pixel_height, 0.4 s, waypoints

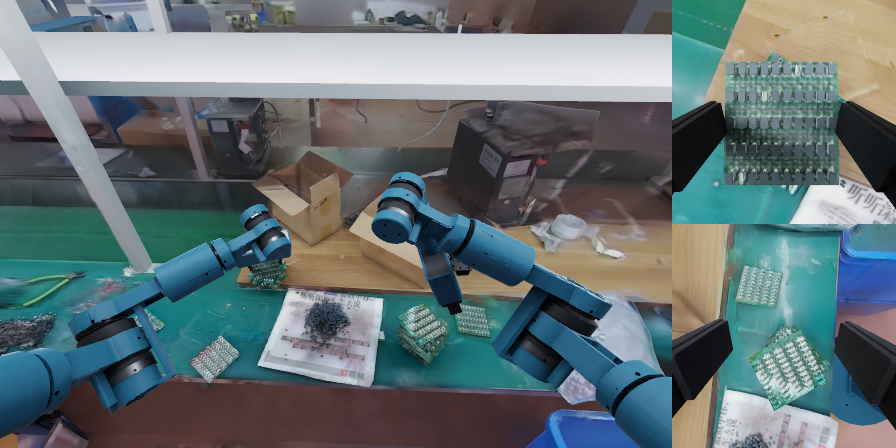R 240 551 426, 44 90 1, 1 0 -100, 72. L -201 664 620, -13 90 42, 95 0 30, 72. Base. Camera 746, 0 64 77, 100 0 0

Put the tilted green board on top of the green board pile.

R449293195500500500500 L262249137500500500500 B500500500
